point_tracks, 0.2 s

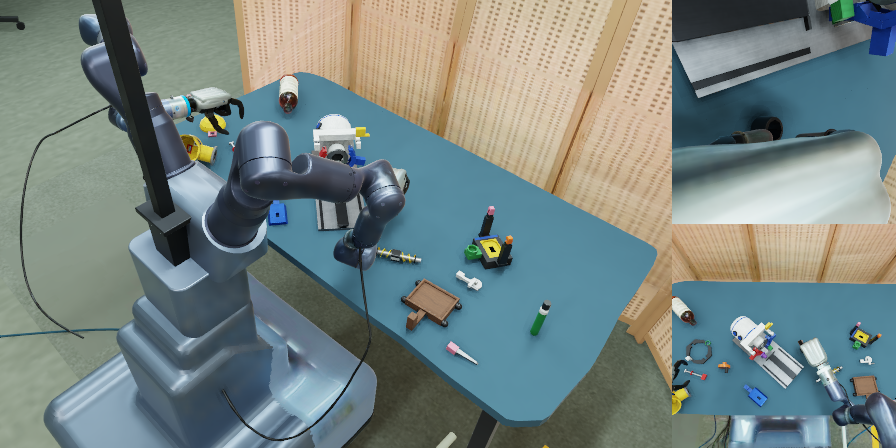R 136 -73 1421, -1 26 97, 19 -95 26, 21, tips -10 93 116, -27 112 146, -30 77 98, -43 78 81, -58 81 72. L -295 -287 1551, 56 63 53, 57 -76 31, 59, tips -2 83 129, 14 129 150, 17 78 90, 32 83 76, 51 85 69. Camera 994, 1 -72 -69
0: (392.8, 180.9, 1.305)
1: (386.3, 203.6, 1.415)
2: (388.9, 188.9, 1.426)
3: (-0.010, 0.093, 0.116)
4: (-0.027, 0.112, 0.146)
5: (-0.030, 0.077, 0.098)
6: (-0.043, 0.078, 0.081)
7: (-0.058, 0.081, 0.072)
10: (204.5, 92.3, 1.487)
11: (242.0, 114.5, 1.563)
12: (224.8, 133.9, 1.539)
13: (-0.002, 0.083, 0.129)
14: (0.014, 0.129, 0.150)
15: (0.017, 0.078, 0.090)
16: (0.032, 0.083, 0.076)
17: (0.051, 0.085, 0.069)

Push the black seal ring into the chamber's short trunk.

0: (397.2, 185.0, 1.301)
1: (387.2, 205.6, 1.413)
2: (391.9, 192.2, 1.422)
10: (204.6, 92.3, 1.487)
11: (242.1, 114.4, 1.563)
12: (224.7, 134.0, 1.539)
